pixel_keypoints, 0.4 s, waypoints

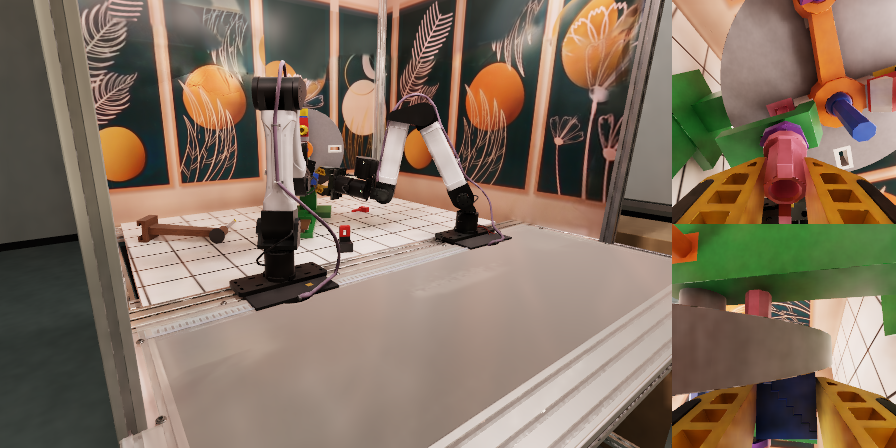R -62 -151 1233, -83 -25 50, -13 96 26, 36. L -102 -166 1153, 0 -28 96, 29 -92 -27, 22. Camera 328, 0 -96 -26

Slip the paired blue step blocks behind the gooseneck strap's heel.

R509447499479428501478447499 L464430500469414501466429499
